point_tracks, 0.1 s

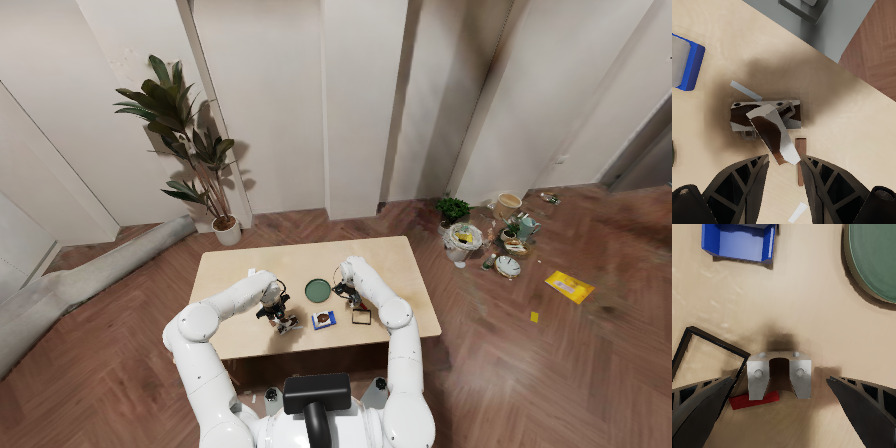R 76 348 1307, 0 68 73, -41 -67 62, 74. L -255 393 1185, 0 68 73, -80 44 -41, 24. Camera 1257, 0 -68 -73
0: (353.2, 283.8, 1.219)
1: (356.5, 305.4, 1.278)
2: (347.8, 288.9, 1.336)
10: (272.1, 301.6, 1.097)
11: (272.4, 317.9, 1.175)
12: (281.4, 312.0, 1.194)

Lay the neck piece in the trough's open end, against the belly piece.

0: (353.3, 285.5, 1.227)
1: (356.5, 306.9, 1.286)
2: (347.8, 290.4, 1.344)
